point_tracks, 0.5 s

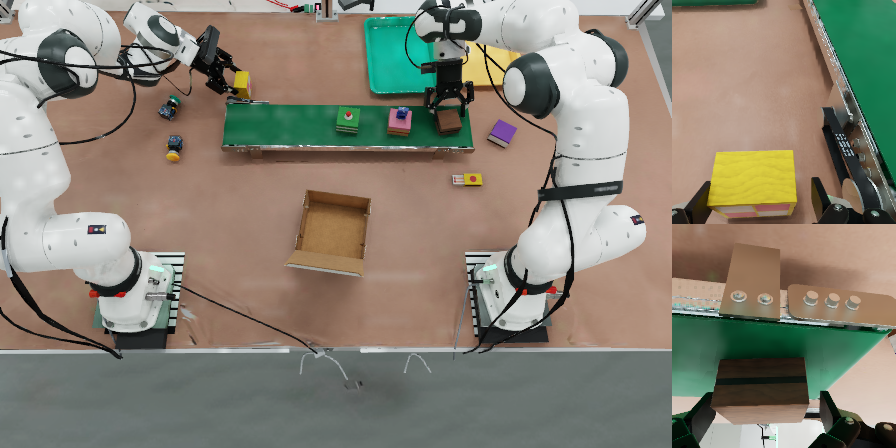R 351 -326 1203, 12 89 43, 99 -16 5, 87. L -324 -469 1287, 68 30 67, -6 94 -35, 81. Camera 1124, 1 -33 -95
0: (449.0, 78.5, 1.152)
1: (432.0, 121.8, 1.201)
2: (465.4, 116.8, 1.206)
10: (205.9, 62.3, 1.206)
11: (236.2, 95.5, 1.269)
12: (240.8, 71.0, 1.304)

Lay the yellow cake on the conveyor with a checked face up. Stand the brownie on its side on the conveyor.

0: (448.5, 79.6, 1.154)
1: (431.4, 122.7, 1.203)
2: (464.7, 117.8, 1.210)
10: (208.6, 62.2, 1.218)
11: (239.0, 94.8, 1.280)
12: (243.6, 70.0, 1.314)
